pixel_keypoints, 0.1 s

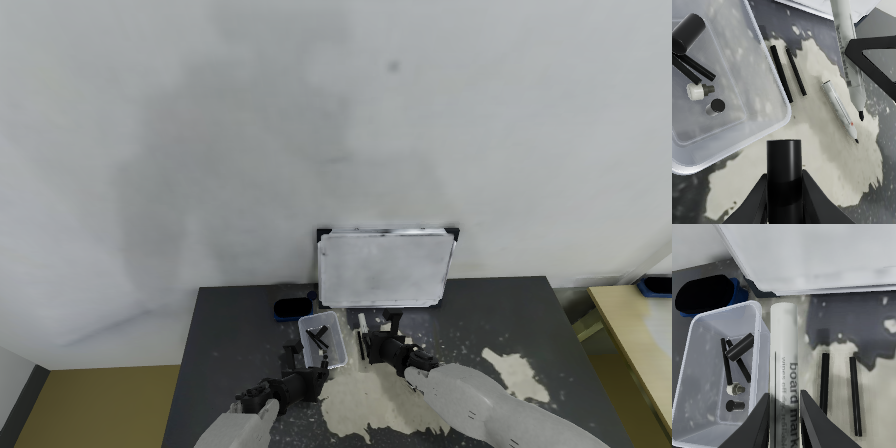R 87 307 905, -49 -7 87, 86 12 49, 18. L -34 381 845, 61 3 79, 77 -23 -59, 19. Base. Camera 1001, 2 -65 -76

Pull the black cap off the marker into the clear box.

R567693506536670513542669502 L456736510492716516482714509 B500500500
